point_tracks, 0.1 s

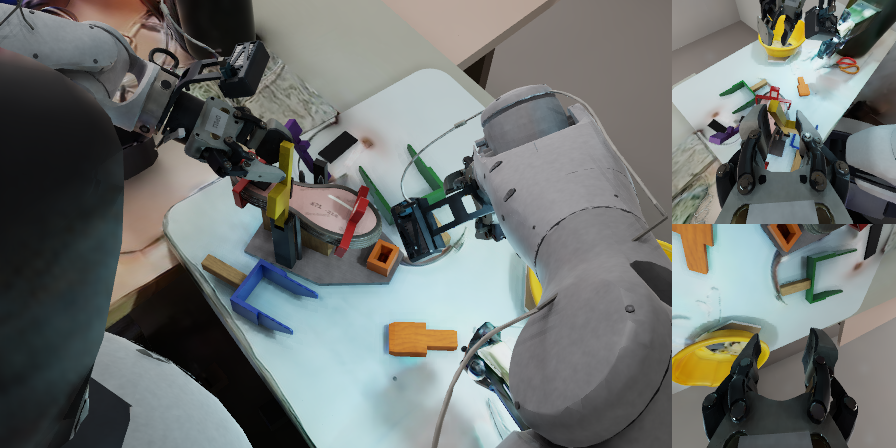R 173 -17 931, -6 22 97, -34 -92 19, 58. L -66 -73 895, 88 40 25, -18 77 -61, 34. Camera 986, 0 -54 -84
0: (500.4, 184.0, 0.814)
1: (486.1, 239.2, 0.923)
2: (462.5, 182.1, 0.938)
10: (188.6, 120.3, 0.864)
11: (276.3, 180.0, 0.878)
12: (286.2, 147.8, 0.911)

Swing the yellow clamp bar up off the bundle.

0: (487.7, 177.7, 0.802)
1: (485.3, 229.9, 0.913)
2: (444.5, 181.2, 0.925)
10: (173.3, 138.2, 0.847)
11: (261.1, 201.3, 0.866)
12: (276.0, 162.3, 0.886)
